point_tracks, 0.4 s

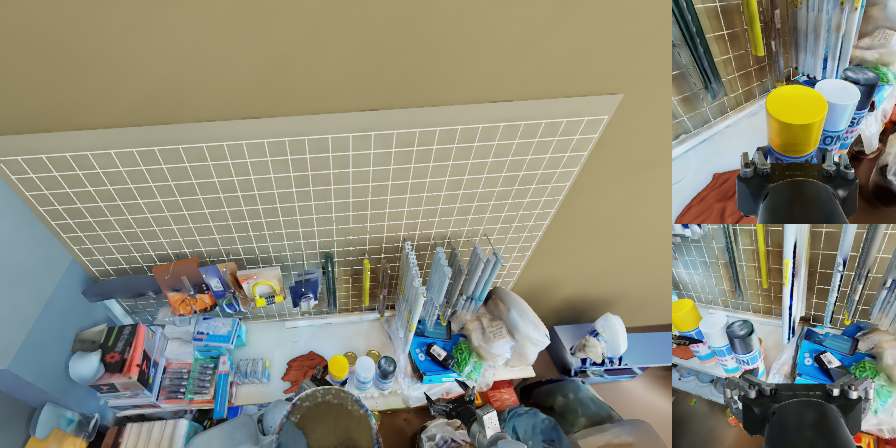R 310 486 1033, -27 -15 95, 93 -29 22, 104. L 12 496 1150, 52 -7 85, 76 49 -43, 66. Camera 1283, -3 -70 -71
0: (464.2, 411.9, 0.919)
1: (421.1, 393.5, 1.019)
2: (456.6, 377.5, 1.047)
10: (319.2, 389.4, 1.048)
11: (349.5, 380.9, 1.132)
12: (329.8, 363.6, 1.168)

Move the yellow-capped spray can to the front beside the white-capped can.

10: (322.9, 390.5, 1.058)
11: (348.4, 378.5, 1.148)
12: (338.3, 369.2, 1.168)
